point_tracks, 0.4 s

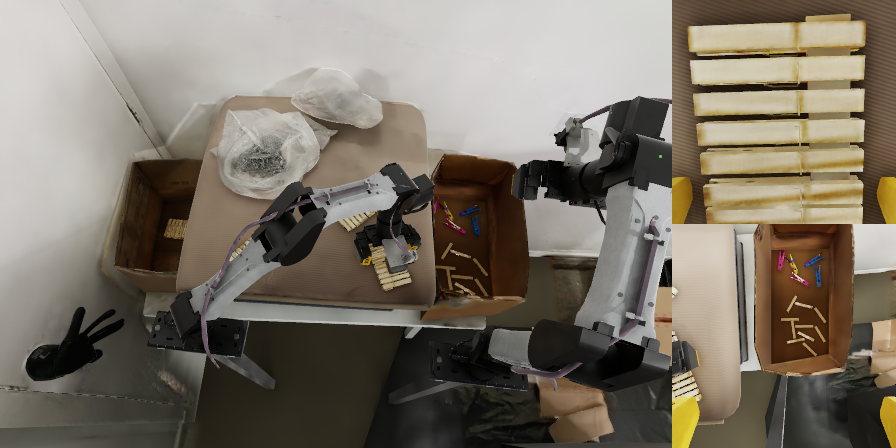R 390 -63 703, 1 2 100, 99 11 -1, 94. L 126 79 957, 5 71 70, -96 22 -16, 94. Camera 1281, 2 -46 -89
0: (592.5, 180.3, 0.583)
1: (518.1, 186.0, 0.704)
2: (580.5, 192.7, 0.703)
10: (389.1, 220.9, 0.873)
11: (365.0, 260.9, 0.949)
12: (408.2, 250.3, 0.966)

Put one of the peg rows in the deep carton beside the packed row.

10: (387.9, 221.2, 0.872)
11: (364.3, 261.3, 0.947)
12: (407.3, 249.9, 0.966)
